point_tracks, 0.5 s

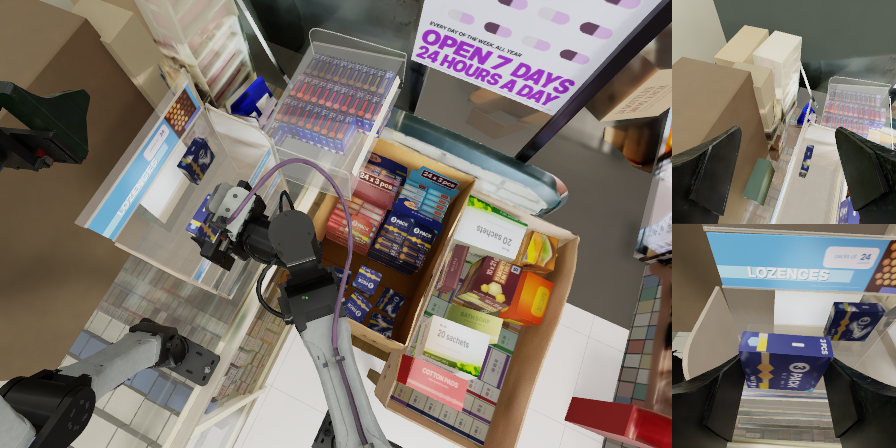R -206 -7 624, -92 -37 17, 40 -88 26, 69. L -322 -140 415, 10 -92 38, 100 9 -3, 87. Camera 1228, 0 -30 -95
0: (274.5, 247.9, 0.603)
1: (194.6, 244.4, 0.612)
2: (221.4, 196.1, 0.635)
10: (-14.0, 193.1, 0.369)
11: (84.0, 97.4, 0.413)
12: (-13.0, 89.1, 0.416)

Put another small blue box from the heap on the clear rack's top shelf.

0: (228.0, 226.2, 0.598)
1: (147.6, 219.3, 0.603)
2: (174.8, 172.4, 0.620)
10: (-14.2, 193.3, 0.369)
11: (83.9, 97.6, 0.413)
12: (-13.1, 89.2, 0.416)
